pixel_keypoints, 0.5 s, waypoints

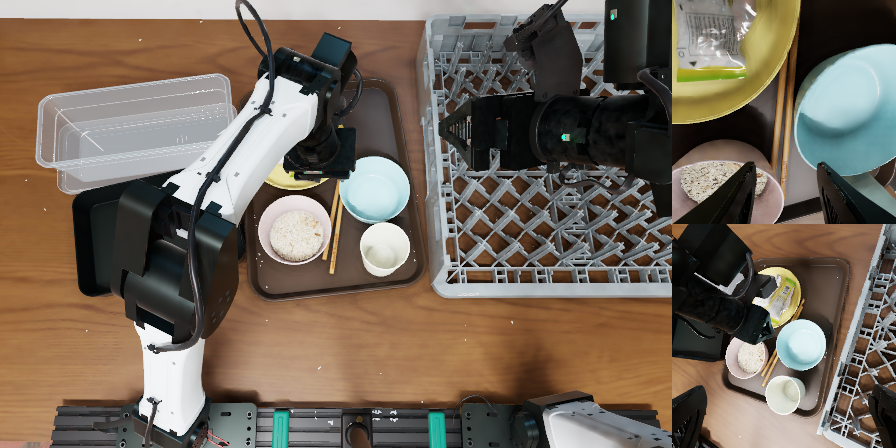R 156 -106 508, -47 -22 85, 88 -20 43, 91. L -8 -76 749, 17 34 92, 98 0 -18, 35. Camera 786, 0 -32 -95

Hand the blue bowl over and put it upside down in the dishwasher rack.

R746361500604361500681345500 L494400592521450580492450578
